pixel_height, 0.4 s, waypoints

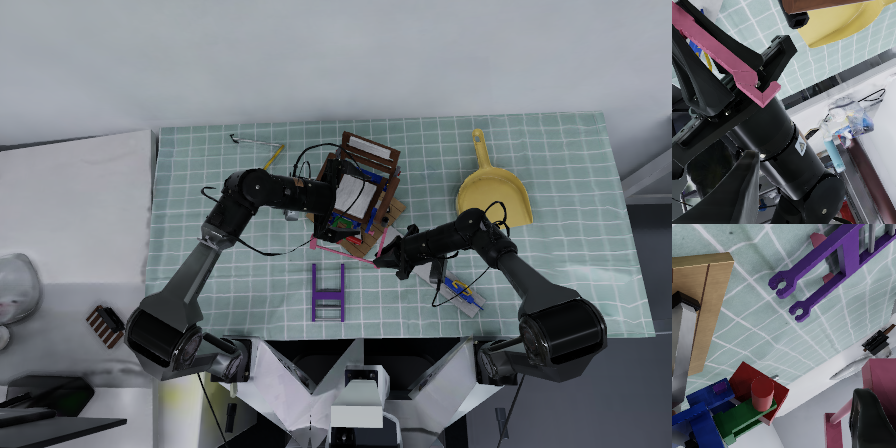R 41 910 203, -79 61 -10, -26 -47 -84, 14. L -7 754 277, 77 63 8, 22 -39 90, 98. Camera 1062, -6 95 30, 100 6 0

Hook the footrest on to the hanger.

R380259150486510503486 L358230268508516521501
